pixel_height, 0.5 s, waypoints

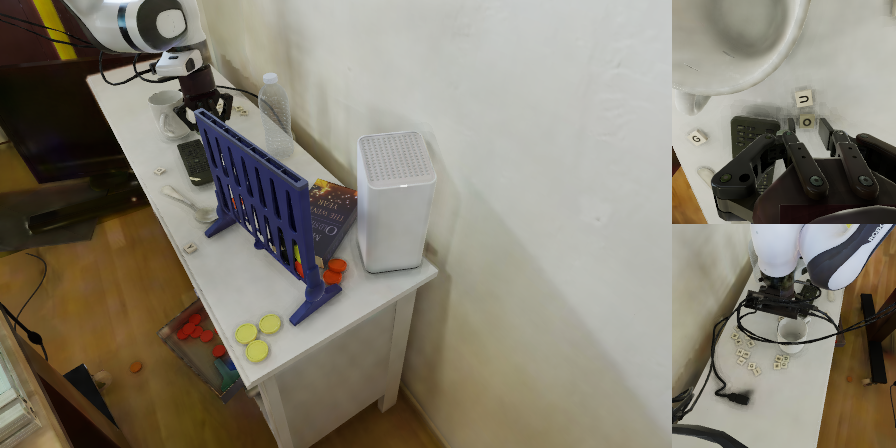R -309 532 867, 6 99 -11, 83 1 56, 34. Camera 556, -2 69 72, 100 3 0

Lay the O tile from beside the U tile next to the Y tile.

R215141013503500501501
